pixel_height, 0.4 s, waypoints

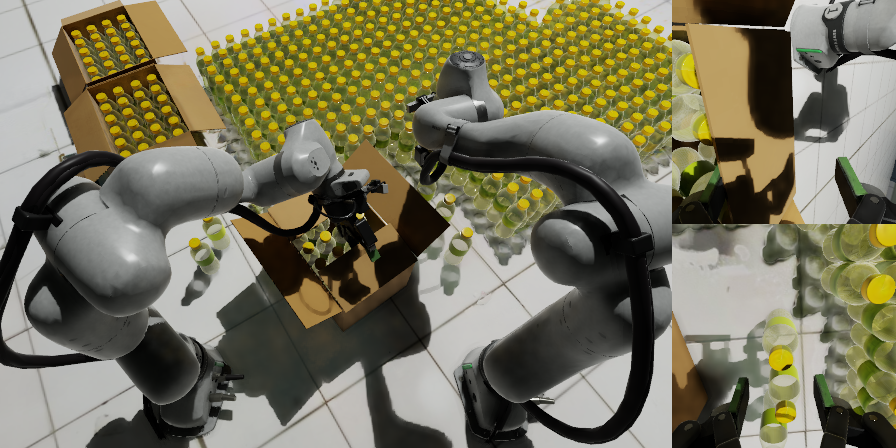R 259 914 690, 0 100 1, 87 -1 49, 62. L 66 904 405, 44 67 -59, 39 -74 -55, 91. Camera 1144, -1 88 48, 100 1 0

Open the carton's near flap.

R434162230500500500501 L390270306521499518500
